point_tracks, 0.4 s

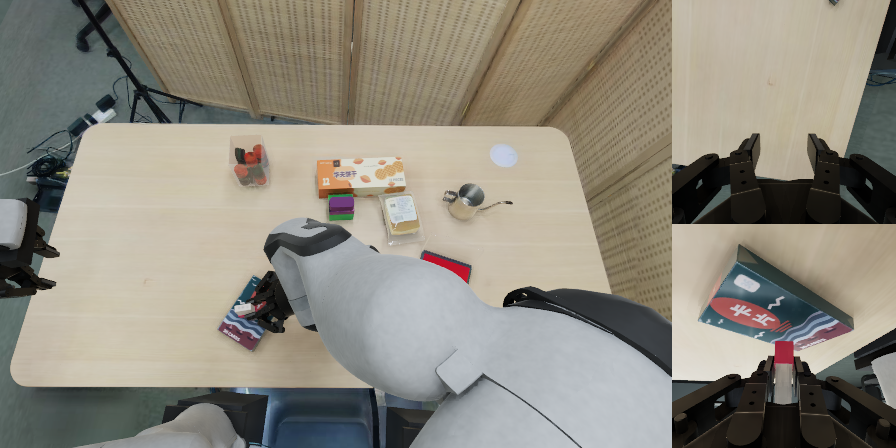R -180 185 786, -77 36 52, 16 91 -38, 17. L -495 75 619, -1 38 93, 17 91 -37, 45. Camera 872, 1 -37 -93
0: (292.1, 295.3, 0.723)
1: (252.2, 300.8, 0.793)
2: (253.5, 317.9, 0.779)
10: (-16.3, 245.2, 0.508)
11: (43.5, 286.5, 0.607)
12: (48.4, 249.9, 0.631)

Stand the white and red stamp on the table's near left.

0: (292.4, 296.5, 0.747)
1: (254.8, 305.0, 0.816)
2: (255.5, 314.1, 0.809)
10: (-16.5, 245.1, 0.508)
11: (43.4, 286.4, 0.607)
12: (48.3, 249.7, 0.631)
